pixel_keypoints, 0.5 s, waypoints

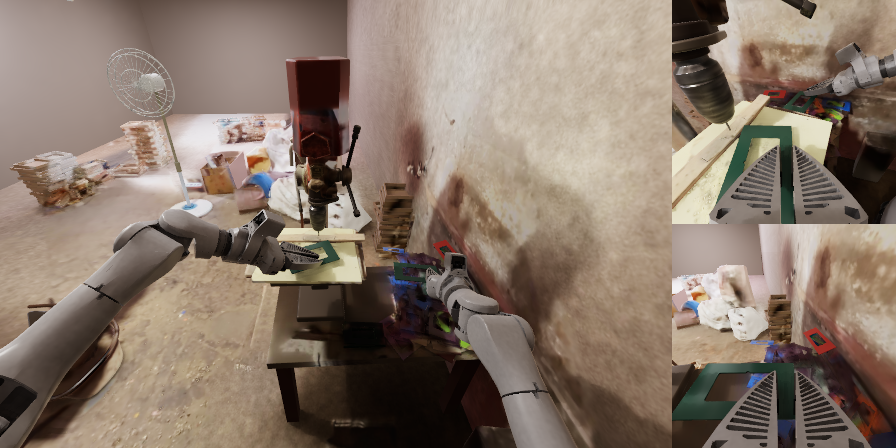R 312 152 852, 13 -8 99, 99 9 -12, 21. L -55 96 724, 74 23 64, 42 58 -70, 14. Base. Camera 511, 0 -84 -54

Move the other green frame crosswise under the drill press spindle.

R609593527597576522603577524 L442539513483557509480549496 B500500500
